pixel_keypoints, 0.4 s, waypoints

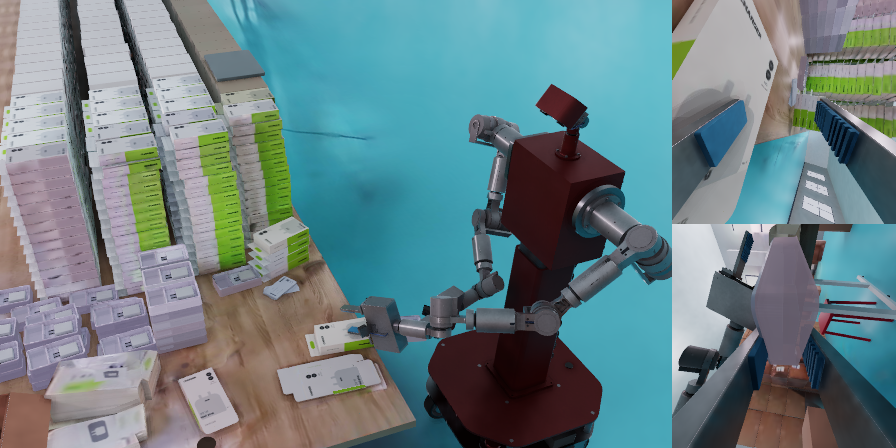R 246 303 1931, -70 29 -65, -14 84 53, 27. L 38 265 1854, -75 -1 66, -29 -89 -35, 63. Base. Head 0 54. Camera 1339, 0 -83 -56

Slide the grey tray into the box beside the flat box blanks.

R602633498578649499575664497 L548649500509621499518662501 B500500500
